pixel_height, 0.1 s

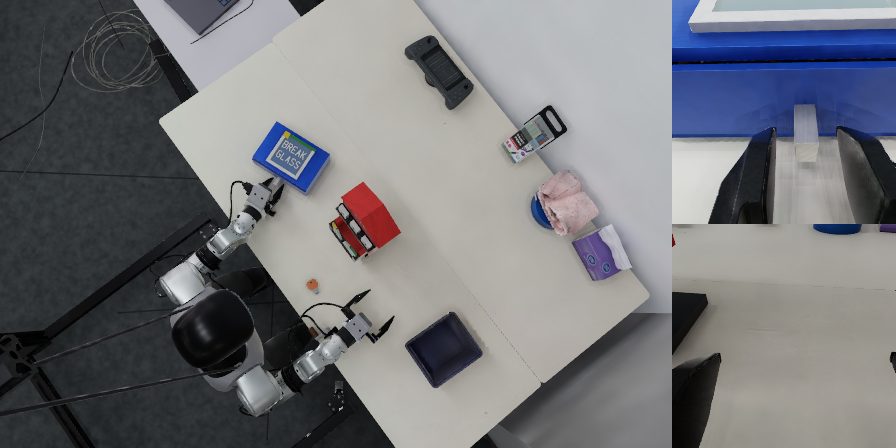R 110 1434 6, 73 19 66, 67 -1 -74, 82. L -158 1474 327, 51 37 78, 84 0 -55, 28. Camera 1504, 0 99 15, 100 0 0

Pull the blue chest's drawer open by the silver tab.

L276183032501499500499
